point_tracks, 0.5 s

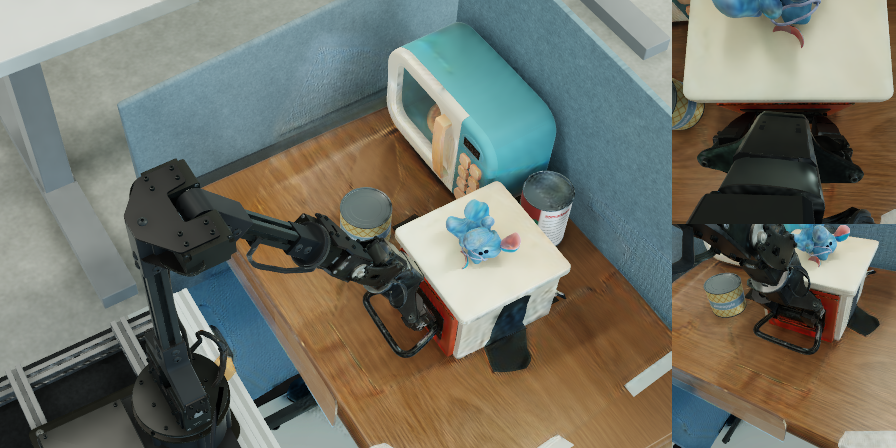R 85 89 1333, 38 30 87, 51 72 -47, 50. Camera 1175, 0 -60 -80
0: (373.2, 273.2, 1.228)
1: (393.5, 278.2, 1.349)
2: (426.3, 324.2, 1.316)

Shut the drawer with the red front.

0: (379.6, 268.8, 1.228)
1: (401.2, 272.1, 1.350)
2: (434.5, 318.3, 1.316)
